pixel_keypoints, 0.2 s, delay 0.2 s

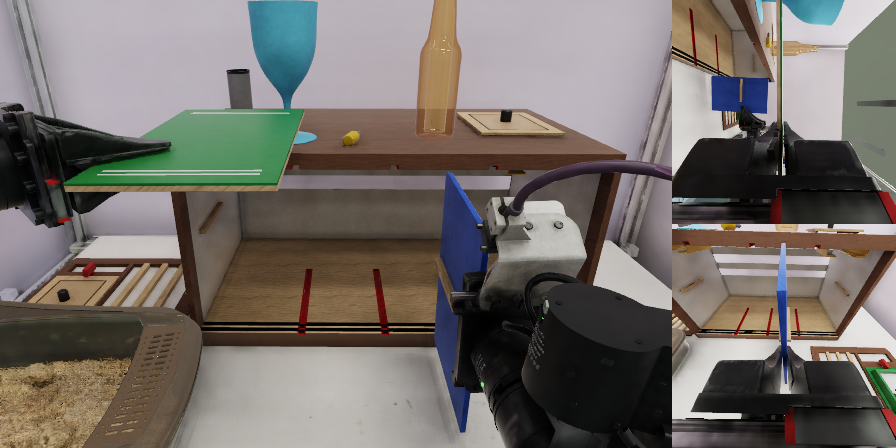R 132 88 444, 0 -43 90, 100 -4 -2, 6. L -149 -56 367, 71 -29 64, -1 -91 -41, 6. Camera 425, 0 -92 -40

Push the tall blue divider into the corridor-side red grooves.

R736771515667622506687621508 L139450500314377504317414497
